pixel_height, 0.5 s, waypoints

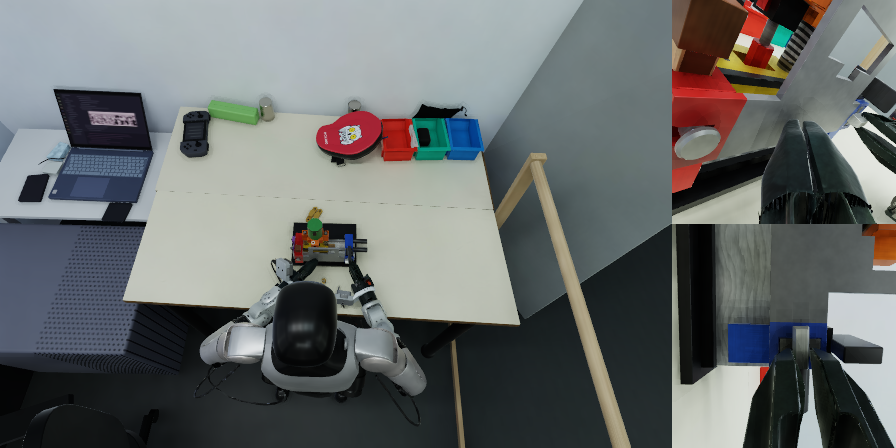R 70 1050 432, -39 1 92, -3 -100 -1, 9. L -41 1048 437, 67 0 74, 64 -50 -58, 0. Camera 1126, 2 88 48, 100 -2 0

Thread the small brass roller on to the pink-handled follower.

R351264076500500500515 L314262078
